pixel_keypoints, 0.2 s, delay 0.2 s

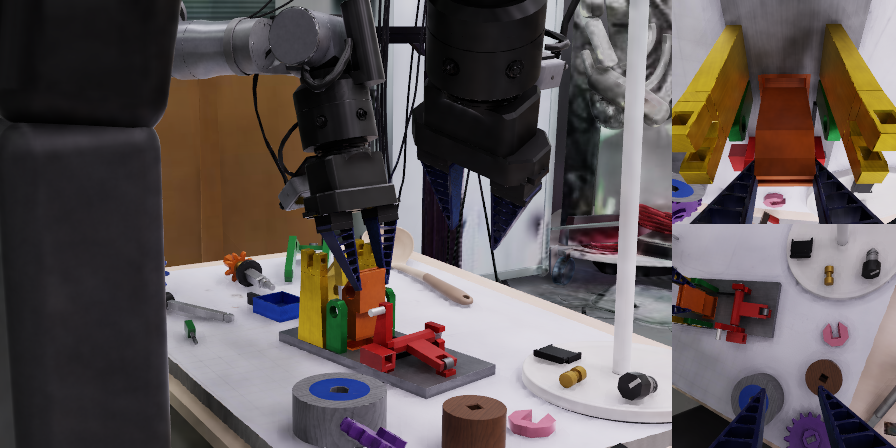R 124 4 863, 9 72 69, 76 40 -51, 43. L 38 64 1116, 17 99 0, 75 -13 65, 40. Camera 385, 0 -98 -21

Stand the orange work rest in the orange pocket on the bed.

R640346500610485500669527500 L514435502538586490526591513
